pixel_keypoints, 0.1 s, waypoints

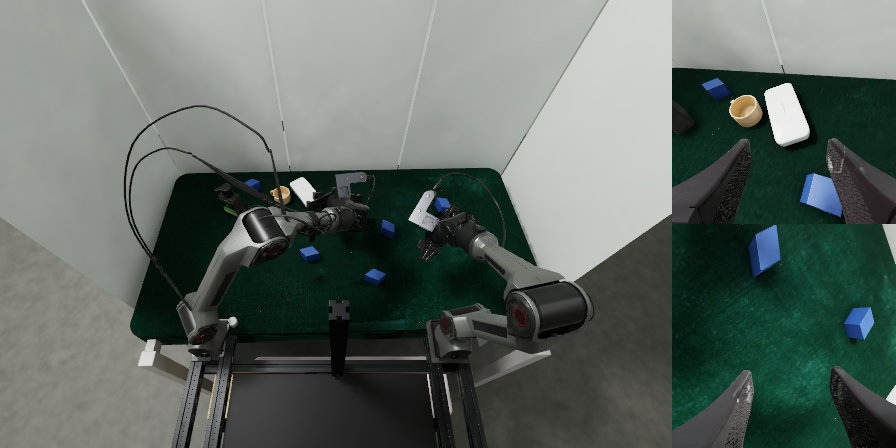R 266 30 937, 2 9 100, 52 -85 7, 60. L -32 -89 1010, -40 -34 85, 91 -15 37, 59. Camera 941, 0 -56 -83

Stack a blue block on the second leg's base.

R593503513582526512583488512 L485441516479431517454444510
